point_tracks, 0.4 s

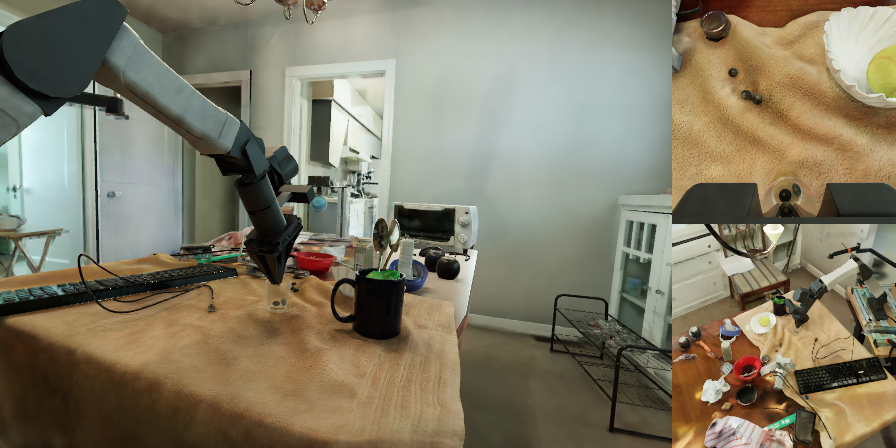R -116 104 635, 24 80 56, 87 8 -48, 10. Camera 235, 5 -99 -9
0: (250.8, 229.0, 0.568)
1: (268.5, 277.4, 0.642)
2: (281.1, 280.0, 0.627)

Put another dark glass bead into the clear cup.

0: (252.1, 229.3, 0.568)
1: (272.3, 277.6, 0.640)
2: (280.5, 279.4, 0.631)
